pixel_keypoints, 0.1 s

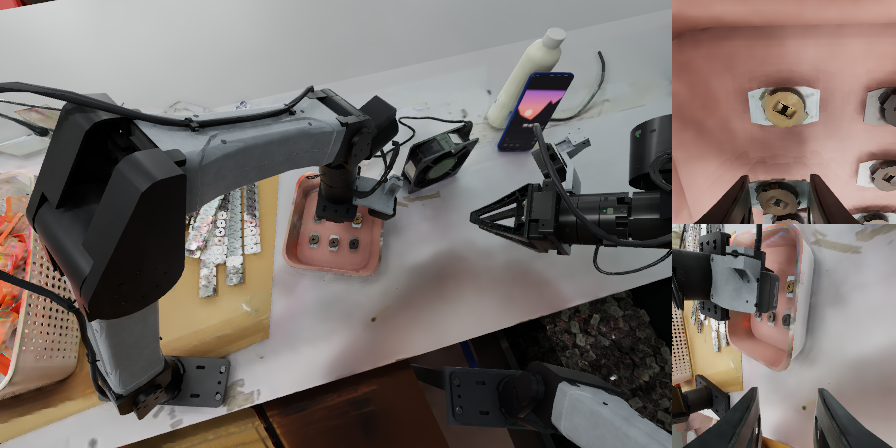R 205 -6 412, -69 -1 73, 69 30 66, 28. L 6 -24 579, 2 38 92, -13 92 -38, 29. Camera 554, -2 -39 -92

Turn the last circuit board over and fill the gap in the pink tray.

R764493500641484496655502503 L502439516500502514504473511
